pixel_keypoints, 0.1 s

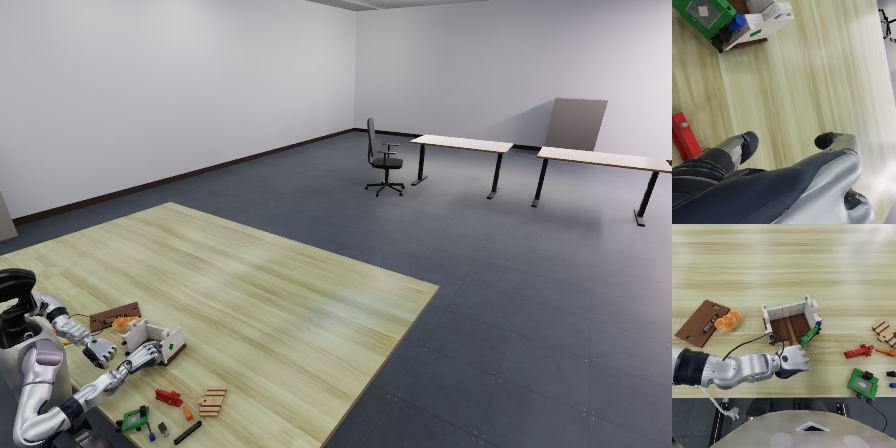R -605 437 1217, 16 25 95, 54 -83 13, 40, tips -2 70 136, 0 124 134, -11 81 87, -26 81 86, -39 85 77. L -851 532 1328, 3 98 20, 97 2 -25, 0, tips 6 88 128, 3 103 129, 12 82 88, 27 82 88, 40 85 79. Camera 1109, 0 -91 -41

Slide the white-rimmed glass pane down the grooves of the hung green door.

R296699500315708499328680501t500500500i500500500m500500500 L264672496272717498267715498t500499500i500501500r500500500l500500500
